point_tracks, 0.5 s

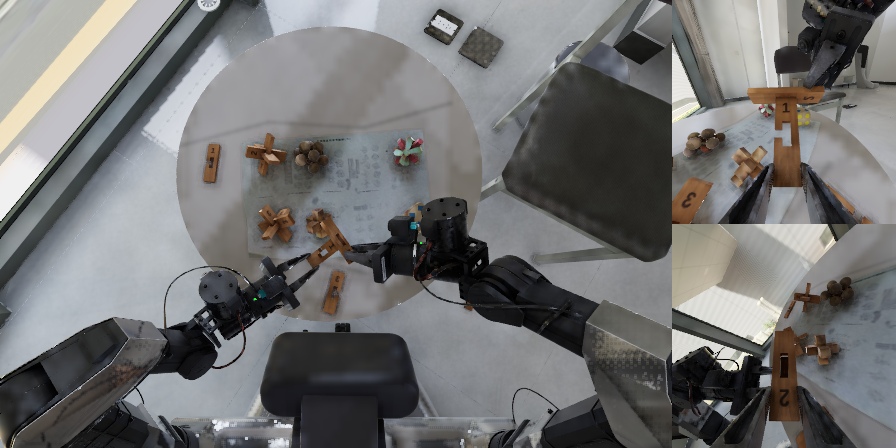R 32 49 579, -83 -5 56, 55 -31 78, 24. L -52 77 634, 76 -48 44, 57 82 -9, 24. Camera 1161, -2 -15 -99
0: (419.7, 259.5, 0.511)
1: (347.4, 256.6, 0.561)
2: (360.0, 247.2, 0.596)
10: (255.7, 299.5, 0.580)
11: (315.8, 273.0, 0.632)
12: (303.0, 254.1, 0.636)

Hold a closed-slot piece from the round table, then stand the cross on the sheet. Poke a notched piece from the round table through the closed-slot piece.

0: (419.7, 259.8, 0.510)
1: (350.8, 254.2, 0.569)
2: (356.5, 249.9, 0.585)
10: (260.6, 296.0, 0.569)
11: (318.0, 263.7, 0.620)
12: (312.0, 255.0, 0.622)
